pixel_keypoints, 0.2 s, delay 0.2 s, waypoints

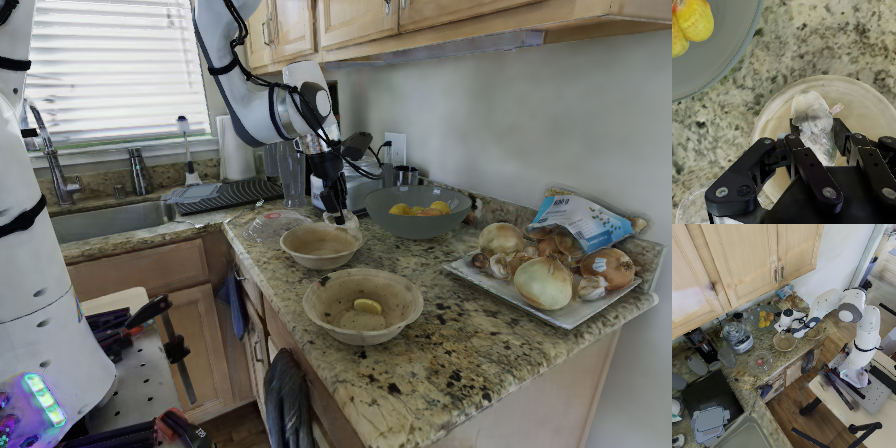R 14 -19 848, 26 87 42, -24 47 -85, 39. Camera 402, -4 -93 -36

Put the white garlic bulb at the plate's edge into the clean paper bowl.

R478452551492513528491519567
